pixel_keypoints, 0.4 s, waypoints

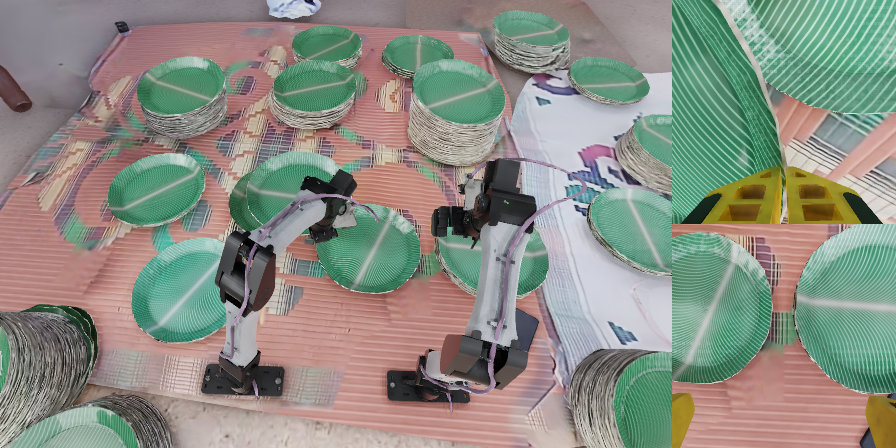R 287 9 824, 0 13 99, 100 6 -1, 94. L -52 20 1010, -16 30 94, 31 92 -25, 2. Camera 982, 0 -57 -82

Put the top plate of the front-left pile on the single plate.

R645495500 L518553428515571439516563438
